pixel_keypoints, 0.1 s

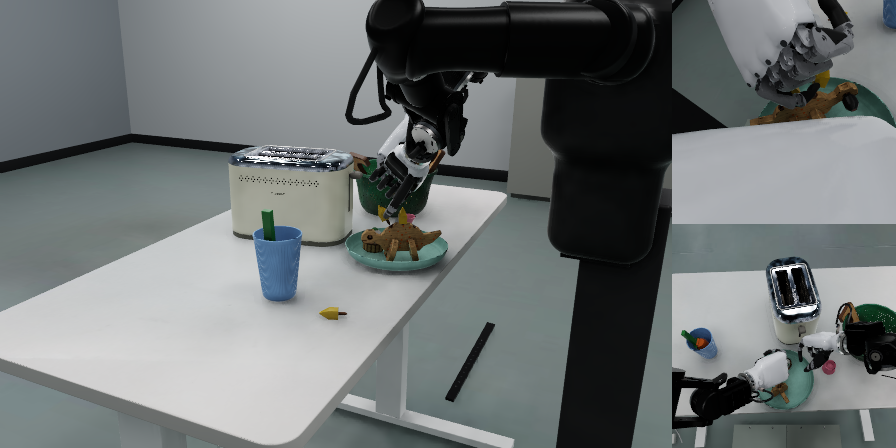R 139 -77 1258, 7 83 -55, -93 25 26, 30, tips -45 122 184, -47 172 203, -49 123 148, -68 130 137, -88 137 128. L 97 -17 1186, -28 92 29, 23 -23 95, 14, tips 37 116 189, 39 168 200, 43 125 148, 65 130 141, 85 134 133. Camera 403, 0 -95 -31

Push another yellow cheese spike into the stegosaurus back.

R562374500583436499556448501t500501500 L573399501554488495552492506t500500500i500500500
